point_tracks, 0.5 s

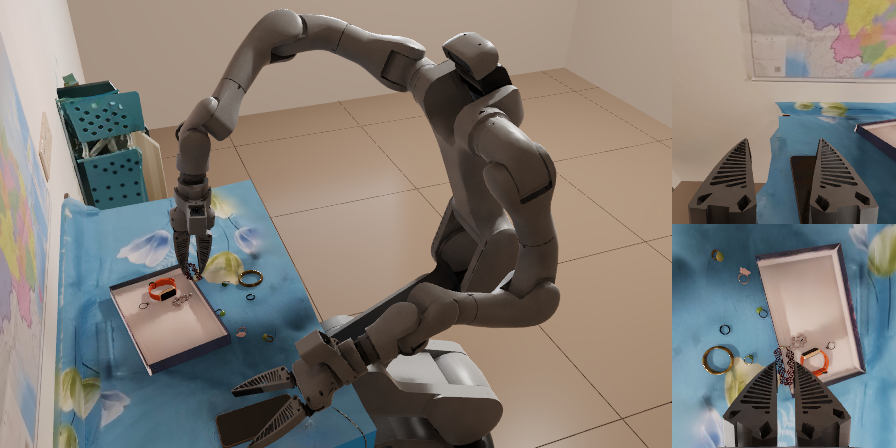R -349 106 1598, -11 86 49, -95 5 -31, 30. L -164 353 1192, -87 48 -4, -33 -53 78, 119. Base. Camera 1060, 0 -83 -56
0: (192.8, 225.0, 1.539)
1: (203.0, 266.7, 1.606)
2: (181.9, 268.2, 1.590)
10: (303.4, 385.6, 1.197)
11: (237.3, 390.4, 1.246)
12: (254.5, 448.8, 1.138)
base: (0.000, 0.000, 0.000)

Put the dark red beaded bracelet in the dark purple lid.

0: (186.0, 230.2, 1.524)
1: (194.2, 273.0, 1.587)
2: (174.6, 273.4, 1.574)
10: (303.3, 385.4, 1.197)
11: (237.3, 390.4, 1.246)
12: (254.6, 448.7, 1.138)
